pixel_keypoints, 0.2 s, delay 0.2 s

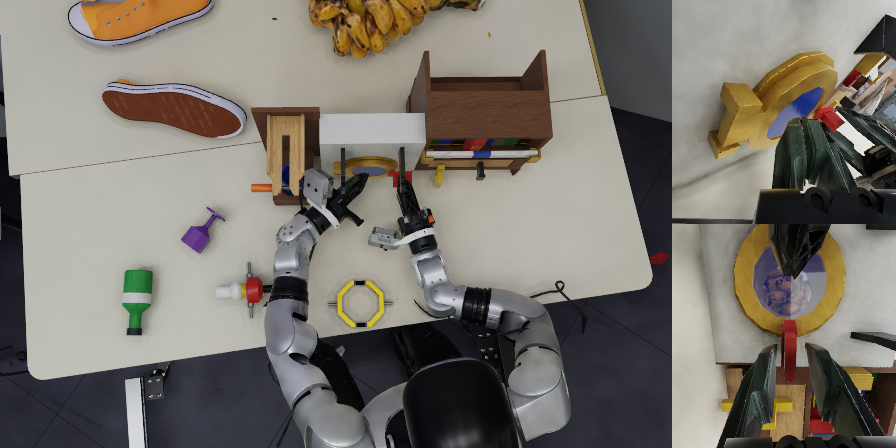R 119 -75 1060, -30 -94 18, -3 -19 -98, 25. L 53 -86 1063, 72 -66 21, 62 48 -62, 0. Camera 1106, 0 -20 -98

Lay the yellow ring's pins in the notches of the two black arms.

R594561493570472496573462490 L466515493517454495510446495
